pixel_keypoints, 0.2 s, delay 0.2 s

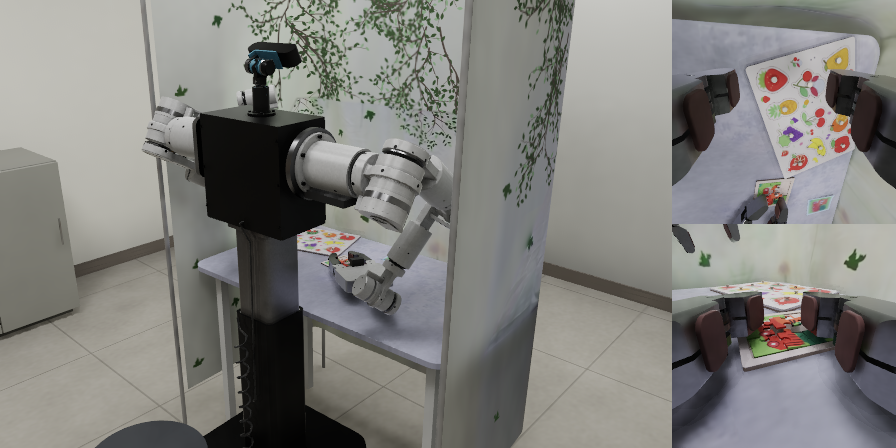R 22 114 2135, -30 -24 92, 96 -7 29, 46. L -237 -41 2305, 17 84 52, 64 -49 59, 102. Camera 869, 0 -94 -34

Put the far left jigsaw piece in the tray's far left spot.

R517564499495550498517547500 L429442500448472500425496500
